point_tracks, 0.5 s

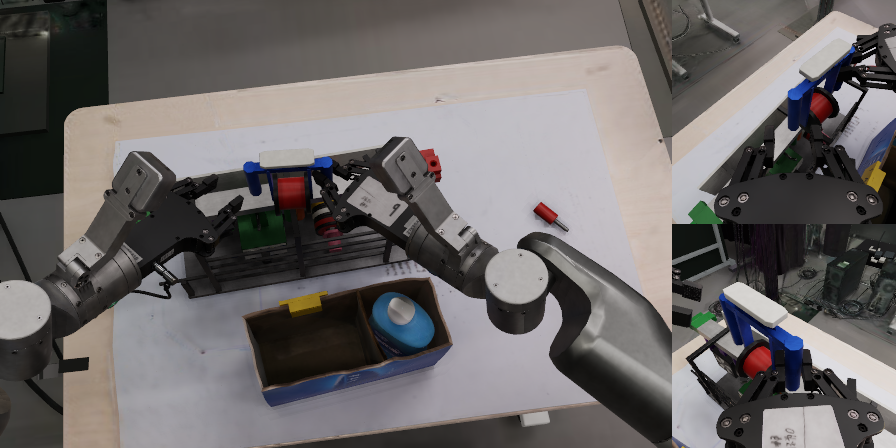R -7 -57 819, -73 -50 47, 66 -71 27, 14. L -130 -30 787, 59 -50 64, 76 61 -23, 32. Camera 1030, 0 -36 -93
0: (410.6, 226.6, 0.763)
1: (319.8, 184.8, 0.815)
2: (339.2, 164.6, 0.824)
10: (134.8, 254.1, 0.710)
11: (235.3, 211.4, 0.781)
12: (201.6, 183.4, 0.793)

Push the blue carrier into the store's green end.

0: (403.6, 229.3, 0.759)
1: (316.2, 183.1, 0.812)
2: (327.7, 171.0, 0.818)
10: (135.8, 253.9, 0.710)
11: (236.7, 211.6, 0.780)
12: (202.6, 183.1, 0.792)
